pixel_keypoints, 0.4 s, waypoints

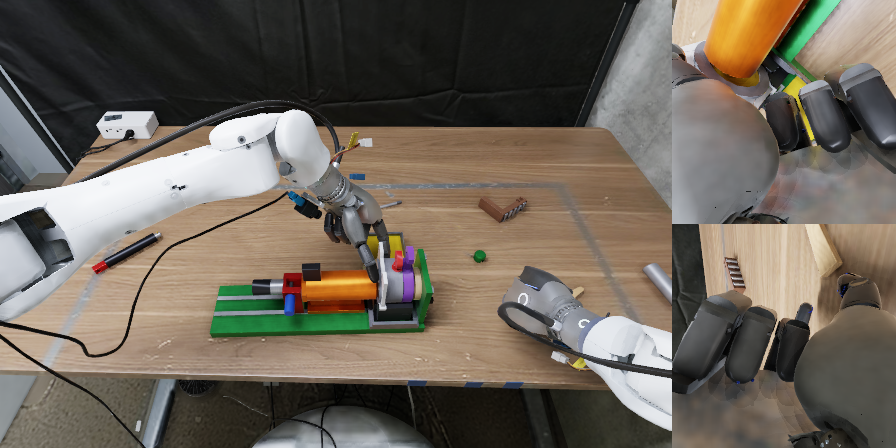R 356 152 662, 67 13 73, 51 64 -58, 35, tips -59 -143 228, -56 -188 228, -27 -140 130, -8 -146 121, 9 -152 116. L 59 80 660, 4 99 10, 24 -11 96, 94, tips -74 119 217, -78 232 214, -28 152 127, -8 158 118, 9 162 111. Camera 642, -2 -67 -74

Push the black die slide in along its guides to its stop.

R682635500692615498716647503i500500500 L532473493539565496527590487t500501500i501499500m500500500r500500500
